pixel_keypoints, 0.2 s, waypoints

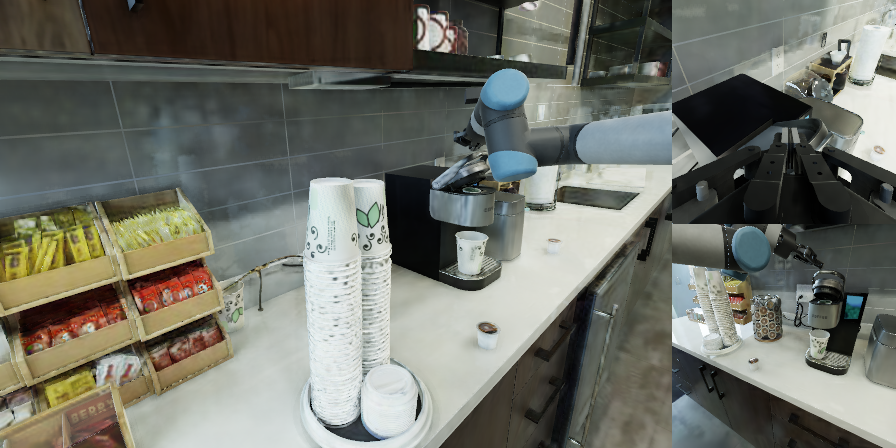R 367 -209 884, 21 12 97, 98 0 -21, 1. Camera 516, -6 -95 -31

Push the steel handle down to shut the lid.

R655365494640392493646391495
